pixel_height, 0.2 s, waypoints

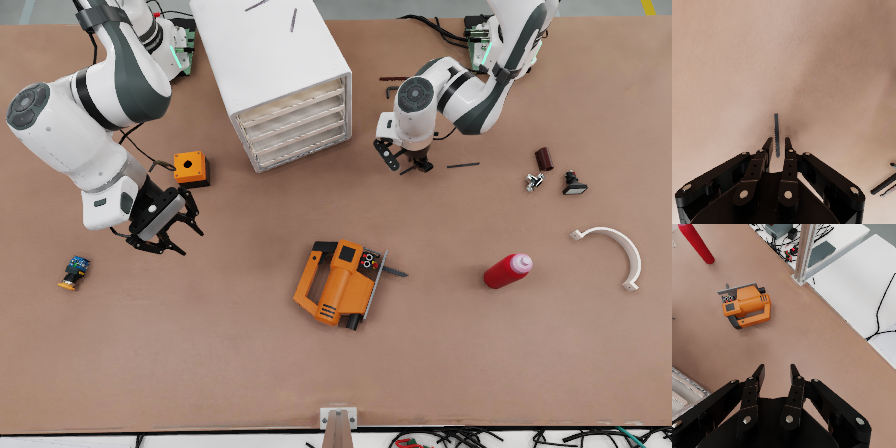R -298 753 237, 30 93 -23, -60 0 -80, 45. L 209 983 535, 17 98 12, -51 -2 86, 23. Camera 1010, -1 94 34, 100 1 0

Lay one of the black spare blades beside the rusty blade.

R188240257500500500499 L415165012499500499500
